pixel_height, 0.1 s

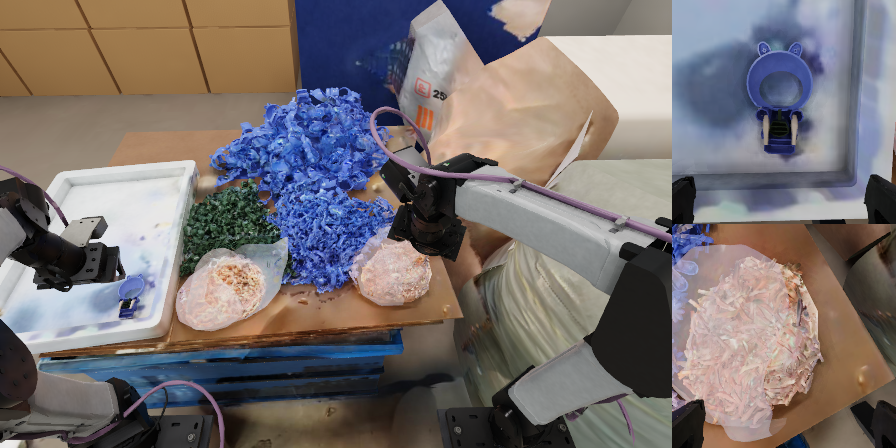R 173 519 416, 18 91 37, 90 0 -44, 74. L -462 551 356, -4 96 29, 99 1 13, 73. Camera 726, 0 75 67, 100 0 0

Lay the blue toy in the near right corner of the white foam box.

R424242206500500500501 L097272188504500500501
